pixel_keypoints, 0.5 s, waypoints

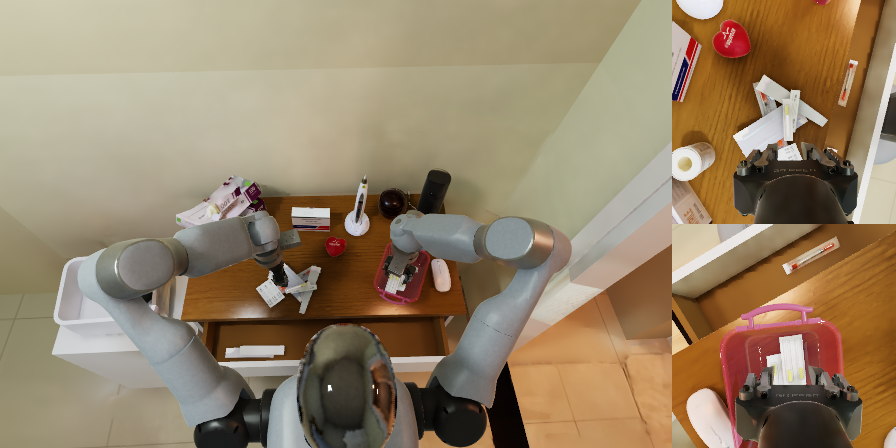R 189 178 1308, -1 52 85, -89 -40 23, 49. L -153 168 1227, 11 49 86, 29 82 -50, 34. Camera 1240, 1 -52 -85

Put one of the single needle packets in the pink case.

R575548435575582440558568440 L443574550453607548450587543
